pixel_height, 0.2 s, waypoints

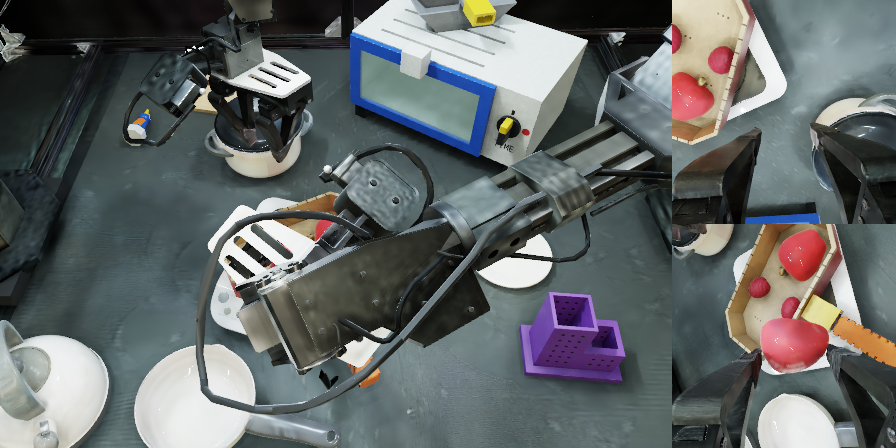R -49 438 293, -8 76 65, 75 47 -46, 51. L -93 445 482, 1 99 -12, -76 8 65, 37. Camera 559, -2 77 63, 100 2 0

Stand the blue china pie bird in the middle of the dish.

R290270128489505505489 L245131120493493503499
